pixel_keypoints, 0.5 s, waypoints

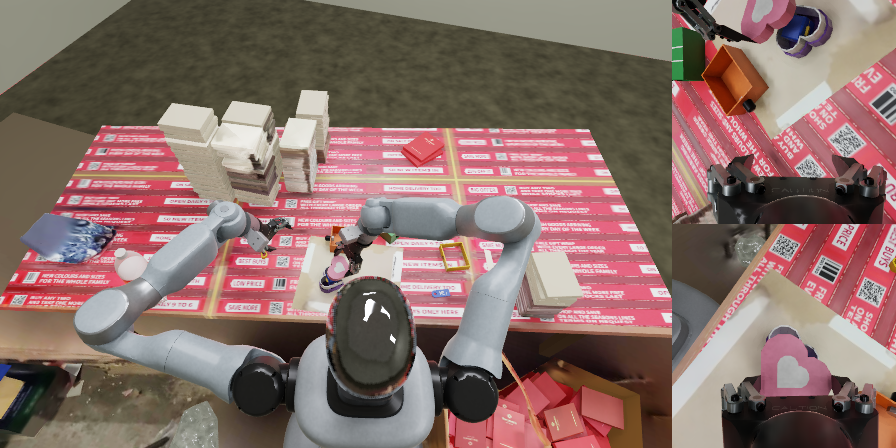R 14 144 1243, -35 57 75, -43 -80 41, 76. L -175 49 1242, 38 20 90, -63 77 9, 87. Camera 1192, -2 -56 -83

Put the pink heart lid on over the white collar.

R516540512507579516500558504 L428512500437542500459501499
